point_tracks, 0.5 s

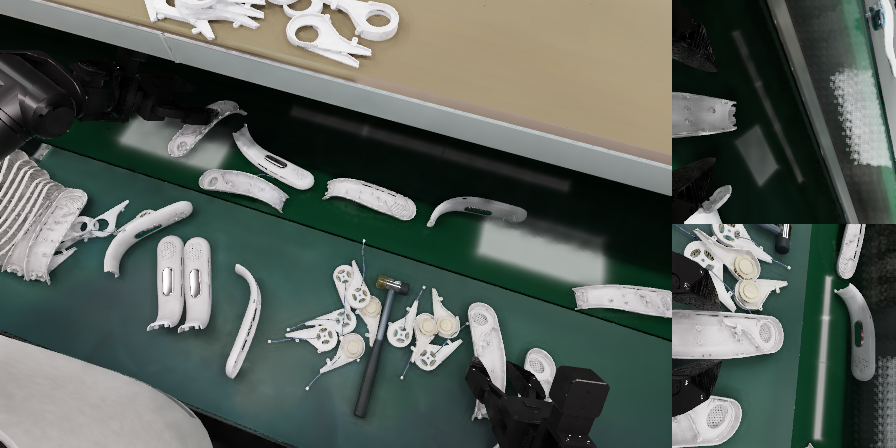R 264 236 669, 1 -28 96, 99 15 3, 49. L -282 -272 870, 58 -20 79, 66 69 -30, 85. Camera 759, 0 -40 -91
0: (523.2, 416.5, 0.554)
1: (471.8, 360.6, 0.668)
2: (511.5, 366.3, 0.670)
10: (157.2, 97.6, 0.775)
11: (221.6, 114.9, 0.855)
12: (195.1, 86.4, 0.886)

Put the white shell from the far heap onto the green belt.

0: (535.2, 416.0, 0.522)
1: (483.0, 357.4, 0.636)
2: (516.9, 361.9, 0.638)
10: (157.2, 97.7, 0.776)
11: (221.7, 115.1, 0.855)
12: (195.0, 86.4, 0.886)
